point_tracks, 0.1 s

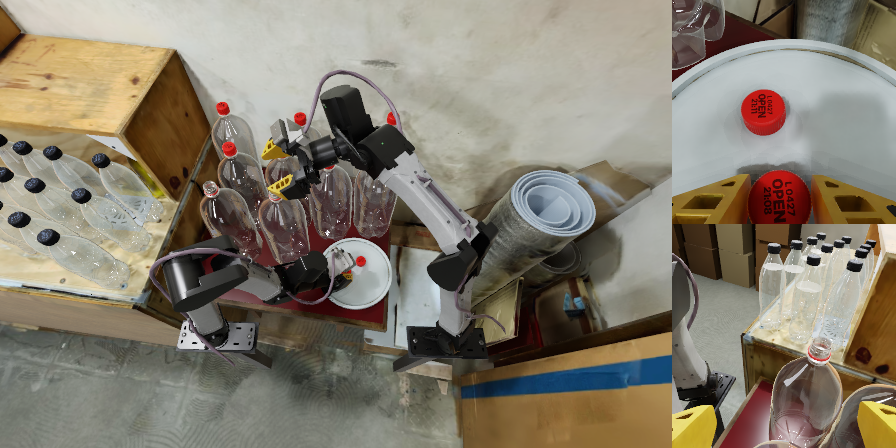R -127 -102 623, -94 31 12, -25 -90 36, 69. L 29 138 931, 73 -6 68, 46 78 -43, 29. Camera 913, 1 -49 -87
0: (328.7, 150.9, 0.608)
1: (275.3, 191.3, 0.606)
2: (267.2, 153.1, 0.639)
10: (313.9, 278.1, 0.850)
11: (349.9, 278.1, 0.921)
12: (341.9, 263.9, 0.942)

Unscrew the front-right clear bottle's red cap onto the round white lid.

0: (328.2, 151.6, 0.612)
1: (275.1, 192.0, 0.611)
2: (267.3, 153.6, 0.644)
10: (313.7, 278.2, 0.851)
11: (349.0, 277.3, 0.923)
12: (342.1, 265.1, 0.941)
